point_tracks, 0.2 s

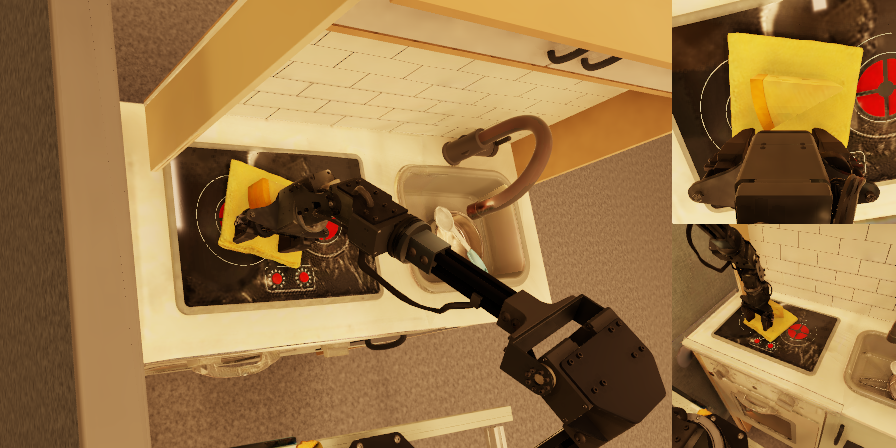R -81 14 800, -57 25 78, 82 20 53, 52. Camera 700, 57 -25 -78
0: (323.0, 207.9, 0.706)
1: (235.4, 229.9, 0.781)
2: (291.4, 242.3, 0.819)

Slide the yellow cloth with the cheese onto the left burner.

0: (313.6, 210.1, 0.701)
1: (226.4, 233.7, 0.775)
2: (283.4, 245.1, 0.814)
